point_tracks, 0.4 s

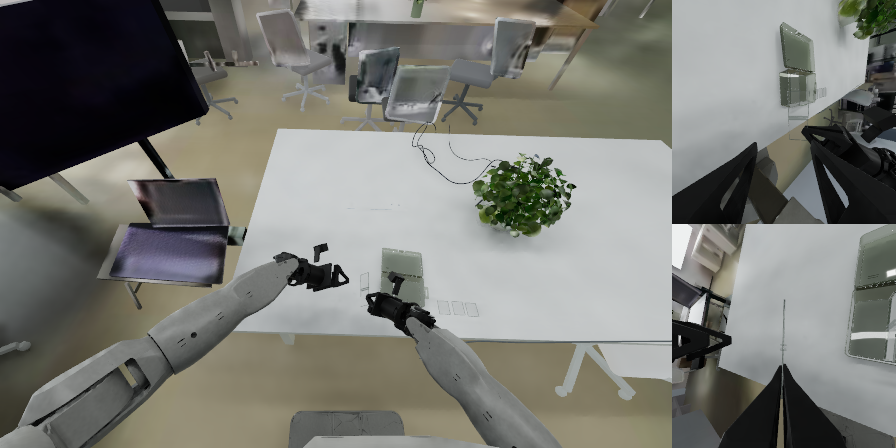R 108 239 842, -50 -9 86, 80 33 50, 1. L 9 187 835, 70 33 63, 71 -28 -65, 63. Base. Camera 956, 1 -60 -80
0: (394.9, 311.2, 0.739)
1: (366.6, 296.7, 0.837)
2: (371.5, 298.0, 0.848)
10: (310.5, 274.2, 0.760)
11: (348.4, 280.2, 0.808)
12: (329.9, 283.7, 0.862)
base: (0.000, 0.000, 0.000)

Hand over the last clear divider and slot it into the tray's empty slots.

0: (405.0, 304.1, 0.737)
1: (381.4, 293.1, 0.847)
2: (386.6, 294.3, 0.853)
10: (305.6, 274.7, 0.732)
11: (343.3, 279.6, 0.795)
12: (319.6, 281.9, 0.848)
